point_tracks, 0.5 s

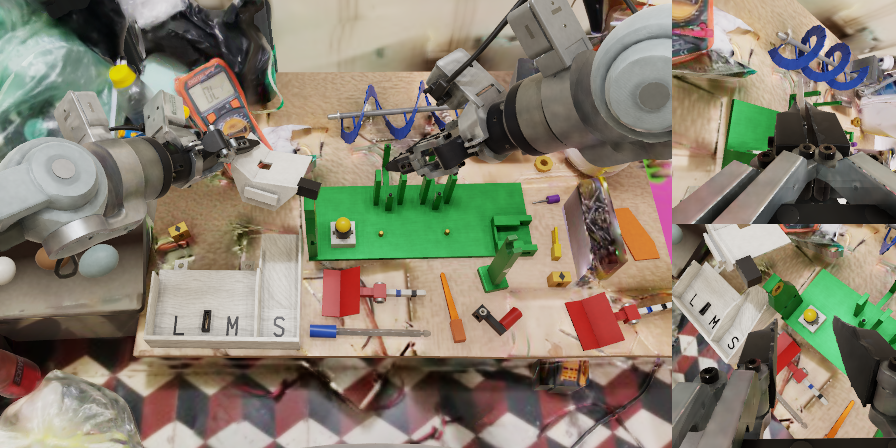R 76 -74 666, -55 12 83, 69 -50 52, 33. L -108 -106 778, 53 -25 81, 70 -41 -58, 2. Camera 844, -1 -44 -90
0: (481.5, 132.9, 0.566)
1: (387.2, 169.5, 0.652)
2: (416.8, 148.8, 0.680)
10: (188.6, 158.4, 0.681)
11: (260.0, 140.1, 0.771)
12: (249.6, 148.4, 0.784)

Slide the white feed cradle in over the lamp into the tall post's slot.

0: (482.8, 133.7, 0.566)
1: (387.9, 170.7, 0.651)
2: (417.9, 149.5, 0.679)
10: (224.8, 129.5, 0.679)
11: (305.1, 122.0, 0.757)
12: (295.5, 127.4, 0.771)
